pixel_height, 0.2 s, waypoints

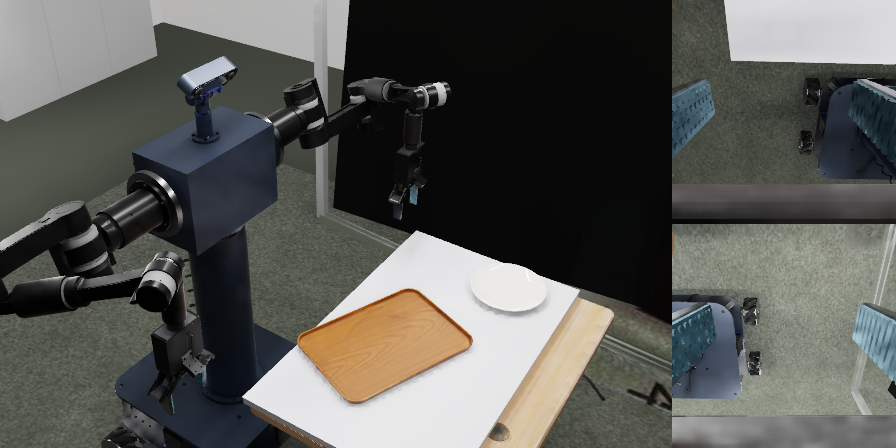R -311 1179 1084, -2 100 1, -57 0 -82, 84. L 197 1181 1792, -2 100 0, -55 -1 -84, 84. Base. Camera 1280, 0 56 83, 100 0 0

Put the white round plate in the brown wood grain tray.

R186398101 L405211099500500500500 B509498500
